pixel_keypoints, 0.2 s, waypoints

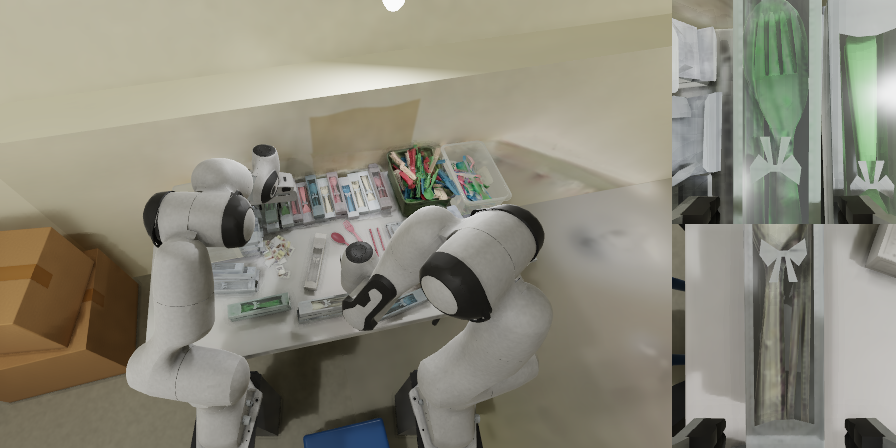R 58 227 1140, 0 56 83, -18 -81 55, 61. L -243 -66 1346, -8 57 82, 98 -12 18, 62. Camera 1148, -2 -55 -84

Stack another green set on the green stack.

R522572456524619458518579463 L434442507448471507423475505
